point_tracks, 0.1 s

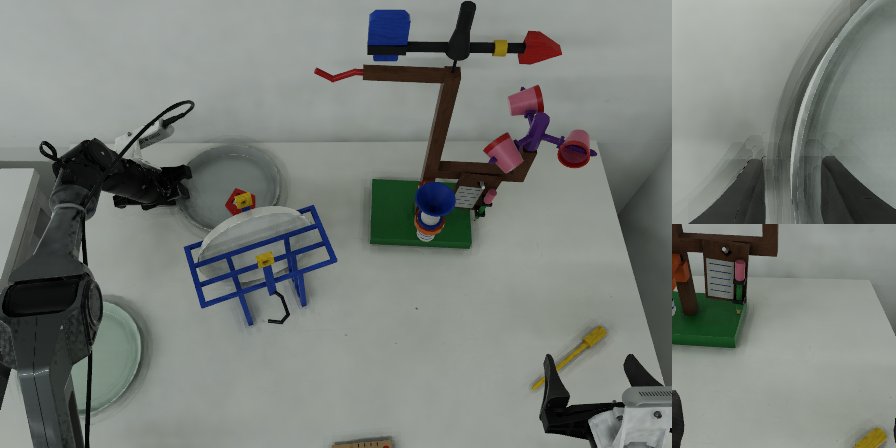R 300 171 708, 1 -65 76, 100 -1 -2, 88. L -281 -51 1055, 34 15 93, 90 -34 -27, 22. Camera 912, 0 -50 -87
0: (626.1, 466.6, 0.617)
1: (544.2, 369.2, 0.709)
2: (636.3, 369.2, 0.707)
10: (131.5, 180.0, 0.944)
11: (186.0, 191.0, 1.049)
12: (166.4, 199.3, 1.061)

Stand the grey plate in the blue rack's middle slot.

0: (625.9, 466.7, 0.617)
1: (543.6, 369.4, 0.710)
2: (636.4, 369.3, 0.707)
10: (133.0, 179.7, 0.944)
11: (187.1, 191.0, 1.050)
12: (167.8, 199.1, 1.061)
